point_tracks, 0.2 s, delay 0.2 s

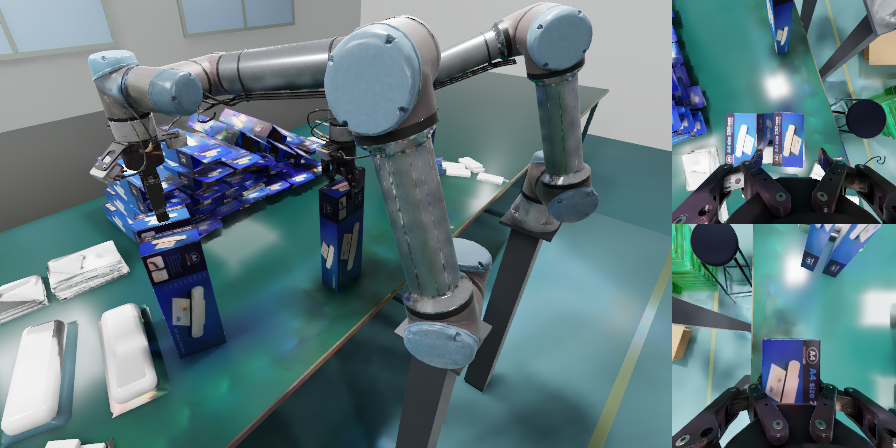R 19 -91 1112, 0 83 56, -76 -36 54, 73. L -386 -27 828, 0 83 55, 49 48 -72, 87. Camera 874, 0 -83 -56
0: (342.6, 155.3, 1.045)
1: (354.8, 198.3, 1.087)
2: (330.6, 188.3, 1.137)
10: (144.6, 161.4, 0.762)
11: (164.2, 223.6, 0.790)
12: (156.5, 201.3, 0.867)

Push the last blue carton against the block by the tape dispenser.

0: (342.6, 146.1, 1.030)
1: (354.5, 190.1, 1.072)
2: (330.3, 180.2, 1.122)
10: (144.7, 161.4, 0.762)
11: (164.2, 223.6, 0.790)
12: (156.5, 201.2, 0.867)
